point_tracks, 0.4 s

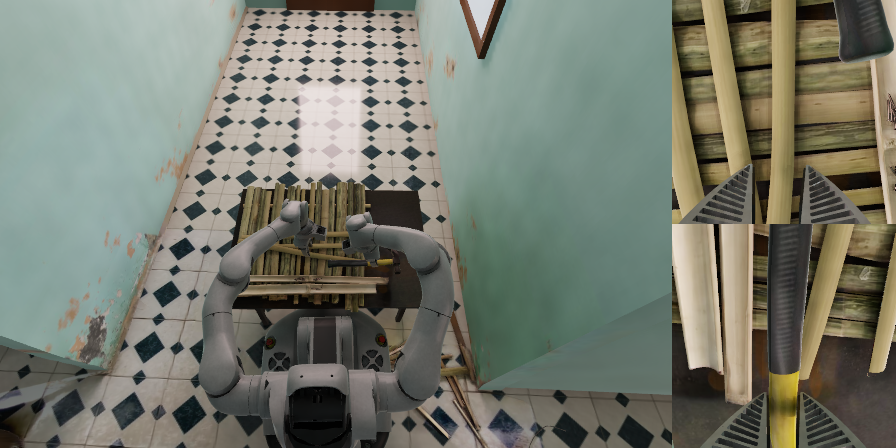R 163 157 1455, 26 47 84, -5 -87 50, 24. L -119 114 1526, 6 49 87, -17 86 -48, 40. Camera 1408, 0 -55 -83
0: (370.0, 249.9, 1.354)
1: (375.7, 266.5, 1.445)
2: (374.6, 256.8, 1.466)
10: (304.8, 237.5, 1.422)
11: (307.3, 256.4, 1.512)
12: (310.1, 244.0, 1.540)

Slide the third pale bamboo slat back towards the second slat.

0: (370.1, 249.9, 1.354)
1: (375.5, 264.3, 1.449)
2: (374.9, 258.9, 1.462)
10: (307.1, 236.7, 1.425)
11: (309.0, 256.4, 1.512)
12: (312.1, 243.8, 1.543)
